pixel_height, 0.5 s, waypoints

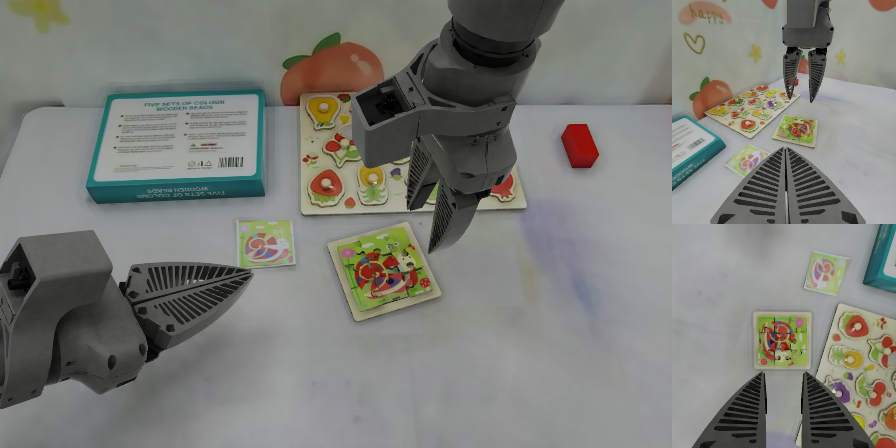R 113 500 326, -1 100 1, -32 -1 95, 48. L -81 485 244, 72 48 51, 58 0 -82, 0. Camera 584, 2 84 54, 100 -3 0

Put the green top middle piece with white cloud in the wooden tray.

R429222084499500501502 L238281099500500500500
